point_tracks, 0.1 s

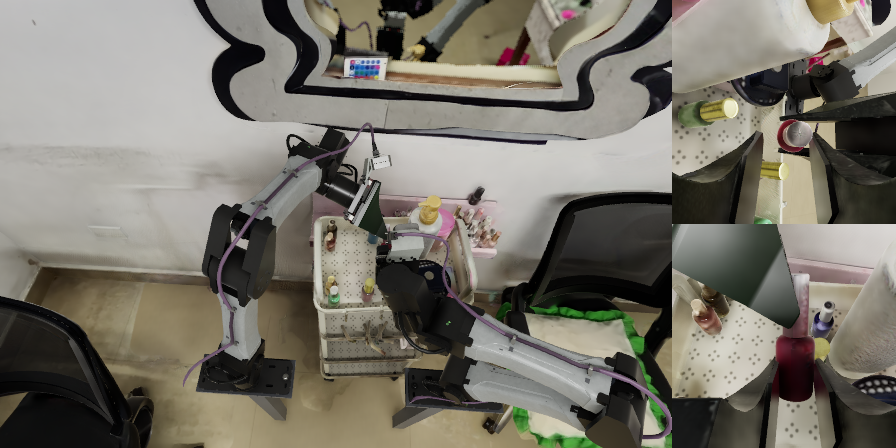R 111 63 811, -9 -67 74, 100 -9 5, 25. L 98 14 815, 88 45 11, 5 13 -99, 34. Camera 1016, 2 -53 -85
0: (400.7, 300.1, 0.722)
1: (377.9, 254.9, 0.810)
2: (398.8, 253.0, 0.812)
10: (332.3, 204.7, 0.802)
11: (384.5, 232.5, 0.788)
12: (380.1, 228.9, 0.842)

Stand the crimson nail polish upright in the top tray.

0: (400.7, 300.2, 0.722)
1: (380.5, 254.8, 0.810)
2: (396.3, 253.3, 0.812)
10: (334.0, 203.6, 0.789)
11: (387.2, 231.6, 0.780)
12: (382.3, 226.4, 0.833)
